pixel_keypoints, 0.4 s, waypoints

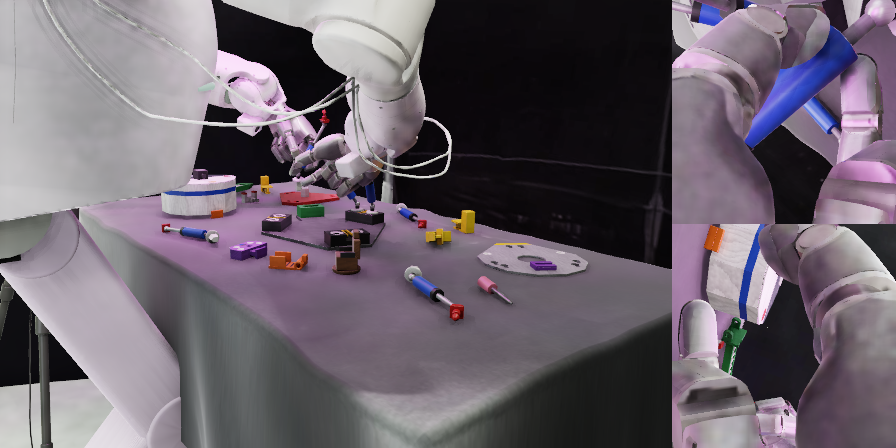R -63 -84 1073, -87 44 22, -39 -35 -85, 35, tips -52 -75 197, -49 -117 196, -27 -78 95, -8 -80 90, 11 -87 79. L -72 -129 1285, 11 81 -58, 51 45 73, 14, tips -46 84 190, -47 108 191, -30 81 94, -8 84 90, 10 90 79. Camera 267, 0 -98 -22

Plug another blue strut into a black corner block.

R523385500473441502458420498t500500500i500500500 L460378449459435427453426437t500499500i500501500
